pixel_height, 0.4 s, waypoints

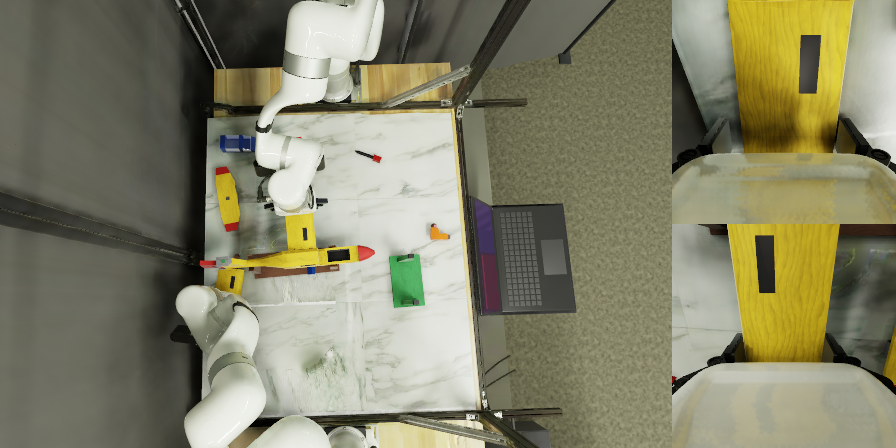R -100 1165 249, 1 100 6, -100 1 -10, 76. L -321 1284 -6, 0 100 0, 99 0 -12, 89. Camera 1284, 0 98 17, 100 0 0

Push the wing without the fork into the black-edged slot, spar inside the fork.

R299208118500500500459 L225302004500500500499
